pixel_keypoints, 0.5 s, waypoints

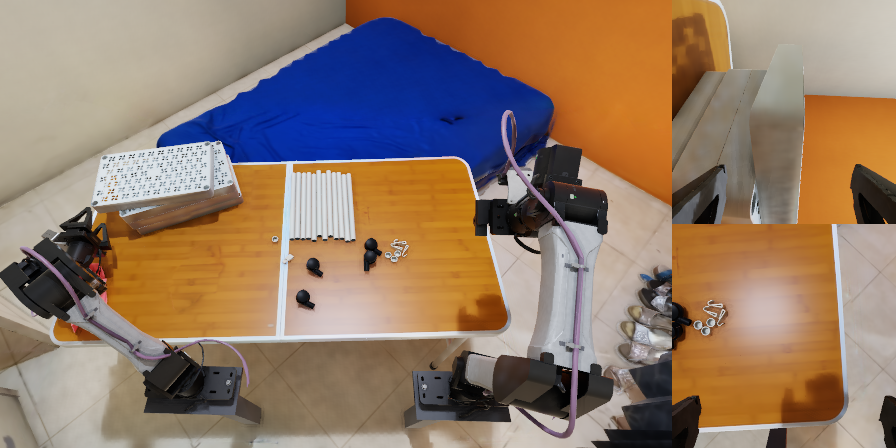R 334 -4 748, 2 8 100, 100 4 -2, 90. L -644 -11 982, -4 -80 59, -3 -59 -81, 64. Camera 947, -1 -53 -85

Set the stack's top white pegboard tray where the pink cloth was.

R693488500 L243551511251478505270508512
